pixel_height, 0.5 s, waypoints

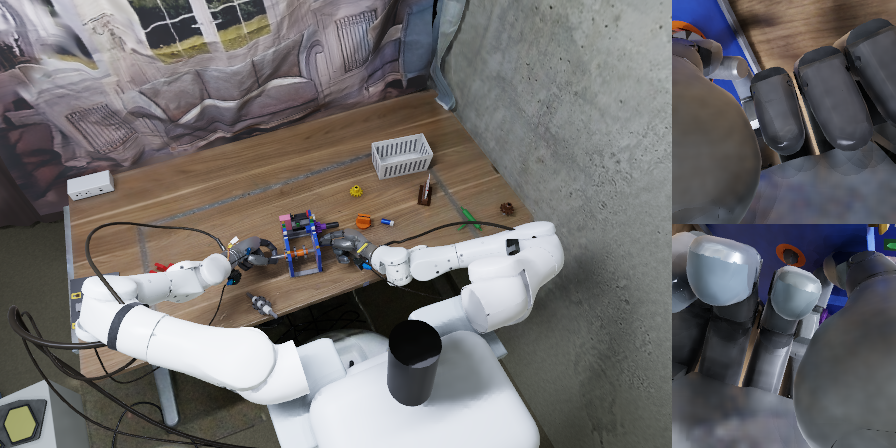R -50 1138 690, -98 20 -3, -15 -79 -59, 0, tips -40 -162 224, -40 -166 224, -8 -128 156, 13 -124 144, 20 -139 139. L -179 1170 652, 67 74 -9, -35 41 85, 11, tips -48 161 221, -48 180 222, -16 144 139, 0 148 130, 17 150 127. Camera 1238, 0 83 55, 100 0 0

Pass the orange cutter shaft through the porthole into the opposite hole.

R319242100500500500500t500500500i500500500m500500500 L282257067500500500489t500500500i500500500l500500500
